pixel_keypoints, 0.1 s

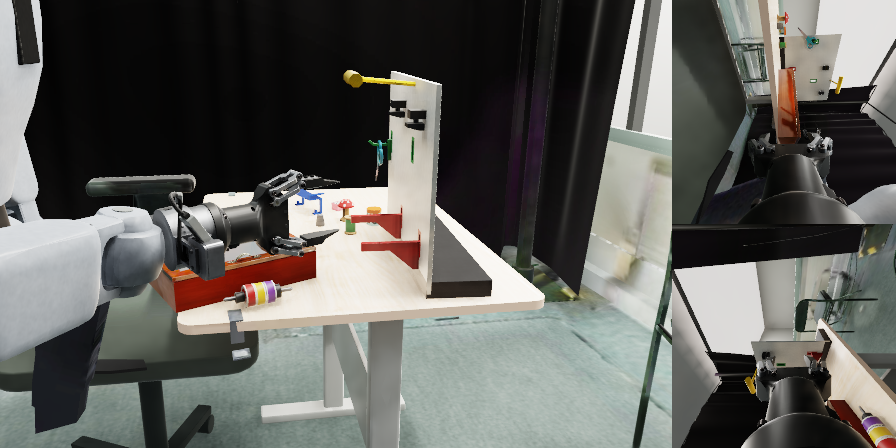R -4 -24 820, 82 -17 54, 0 95 30, 69. L -369 59 1080, 92 12 -38, 0 -95 -30, 89. Camera 406, 0 -95 -30

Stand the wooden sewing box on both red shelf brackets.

R421496500497426499498522501 L253534501299503500306589501
